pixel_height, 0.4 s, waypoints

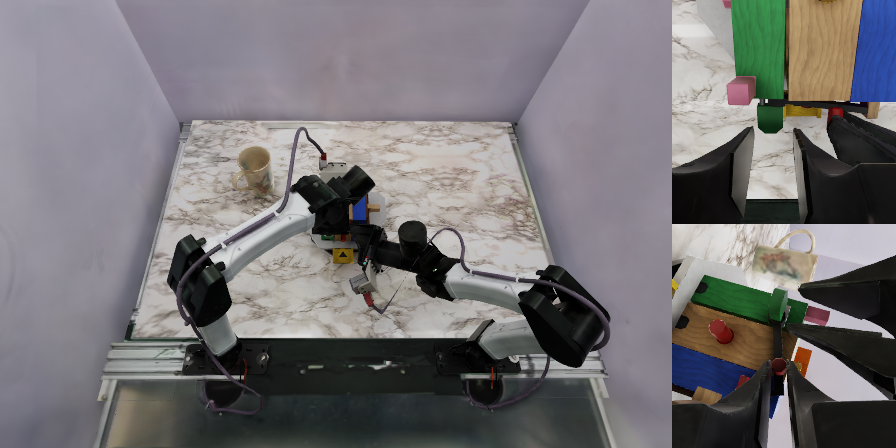R 44 797 435, -87 30 38, -33 -95 0, 13. L -8 785 438, 0 86 50, 100 0 1, 31. Camera 951, 1 87 50, 100 -1 0

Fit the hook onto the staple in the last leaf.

R352231154500500500499 L309228190501492501499
